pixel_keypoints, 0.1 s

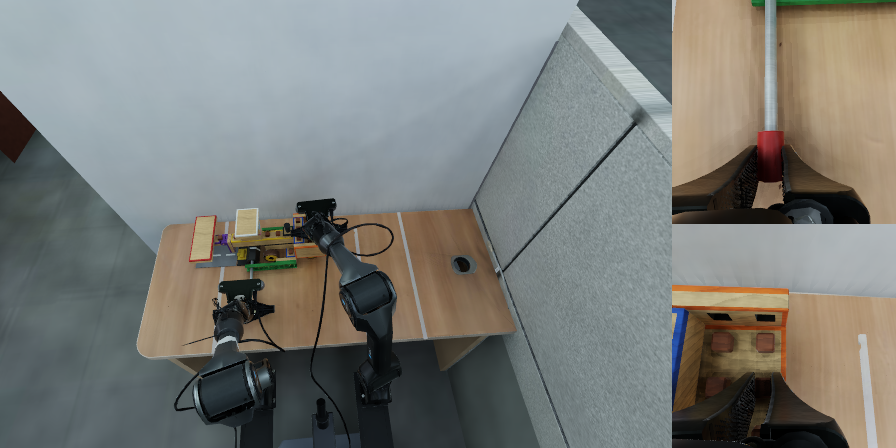R -51 23 1092, -3 6 100, 99 -9 4, 13. L -254 250 1033, -5 17 98, 100 -7 6, 18. Camera 1026, 0 -56 -83

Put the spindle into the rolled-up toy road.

R483508500480512500487510500 L405627504418622503411622504
